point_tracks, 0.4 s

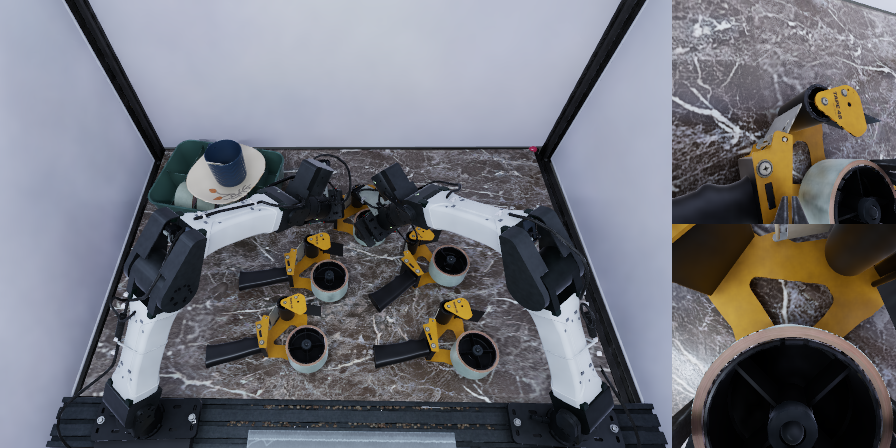R 88 4 991, -35 18 92, 75 -53 39, 85. L 3 -44 975, 44 -6 90, 89 -11 -44, 3. Camera 860, -2 -57 -82
0: (394.4, 215.7, 0.880)
1: (355.7, 236.9, 0.970)
2: (386.1, 214.4, 1.011)
10: (313.2, 207.0, 0.867)
11: (341.3, 205.4, 0.970)
12: (333.1, 206.5, 0.980)

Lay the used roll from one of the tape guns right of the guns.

0: (398.2, 199.9, 0.836)
1: (359.9, 221.7, 0.929)
2: (386.4, 202.5, 0.963)
10: (312.7, 210.0, 0.872)
11: (339.9, 209.6, 0.976)
12: (331.7, 210.7, 0.986)
